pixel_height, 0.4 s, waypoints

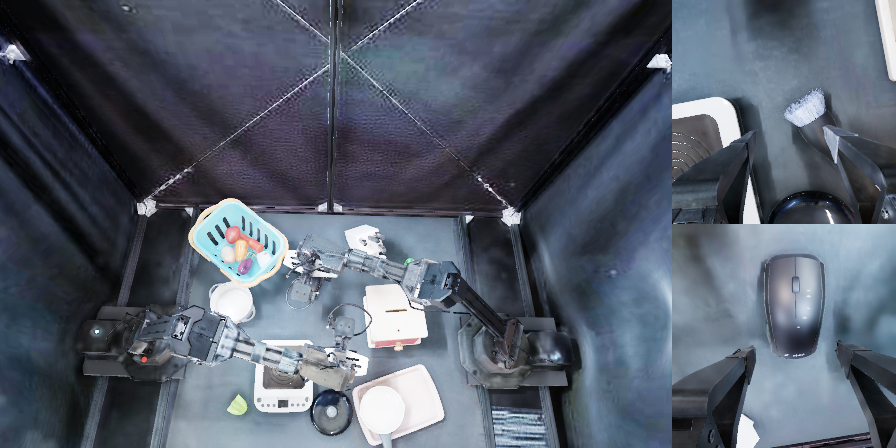R -33 1183 412, 1 100 0, -96 1 27, 62. L 22 1174 188, -7 92 39, 99 12 -11, 52. Camera 1240, 2 90 44, 100 -3 0

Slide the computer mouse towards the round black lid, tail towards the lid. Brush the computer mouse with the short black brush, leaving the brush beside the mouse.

R314272063500500501500 L340359068518475497499
